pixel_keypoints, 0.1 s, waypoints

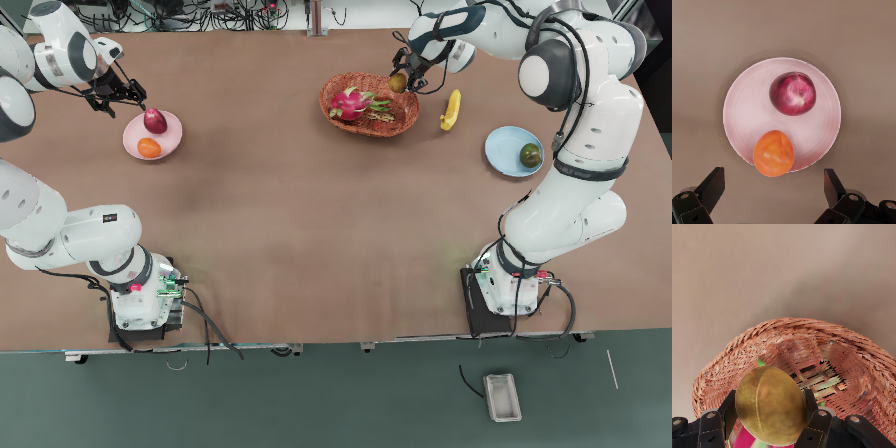R 206 -471 1286, -44 25 86, 53 85 2, 58. L -627 -339 1168, 4 40 92, 95 -29 9, 85. Camera 1137, 1 -37 -93

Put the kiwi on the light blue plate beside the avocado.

R585258495560284496565298495 L273291500311329499280340500
